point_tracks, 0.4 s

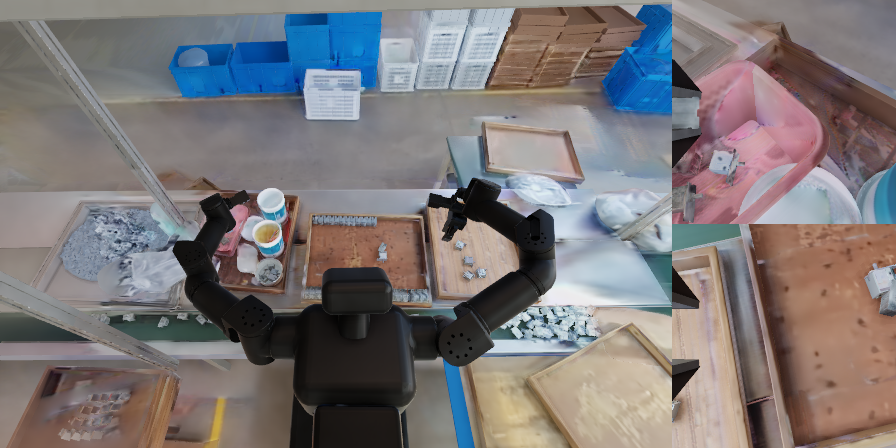R 429 40 1235, -14 64 75, 26 -71 65, 39. L -504 -44 1398, -27 9 96, 50 87 6, 21. Camera 1274, -2 -56 -83
0: (459.6, 213.9, 1.145)
1: (445.9, 240.0, 1.216)
2: (446.4, 228.8, 1.255)
10: (219.4, 210.4, 1.283)
11: (224.2, 218.1, 1.399)
12: (219.4, 209.9, 1.397)

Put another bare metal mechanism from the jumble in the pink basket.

0: (459.6, 213.8, 1.145)
1: (445.9, 239.8, 1.217)
2: (446.3, 228.9, 1.254)
10: (221.5, 214.4, 1.305)
11: (225.4, 220.4, 1.421)
12: (222.1, 214.8, 1.420)
